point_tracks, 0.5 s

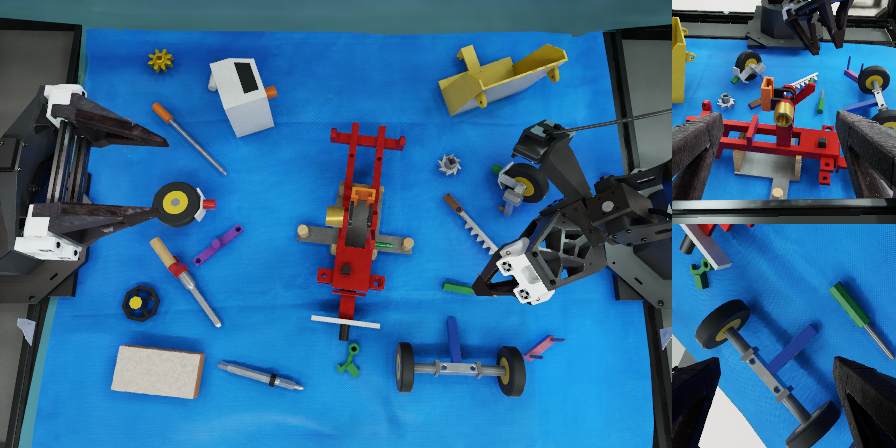R 183 58 531, -54 41 74, 67 -32 67, 63. L -169 -45 414, 100 1 7, 1 96 -28, 63. Camera 657, 1 -23 -97
0: (591.8, 233.6, 0.442)
1: (476.8, 288.8, 0.503)
2: (508.2, 260.5, 0.558)
10: (10.3, 171.8, 0.405)
11: (144.0, 218.8, 0.402)
12: (153.9, 132.9, 0.425)

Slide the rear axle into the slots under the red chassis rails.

0: (548.7, 241.3, 0.456)
1: (452.6, 294.5, 0.534)
2: (503.0, 279.8, 0.572)
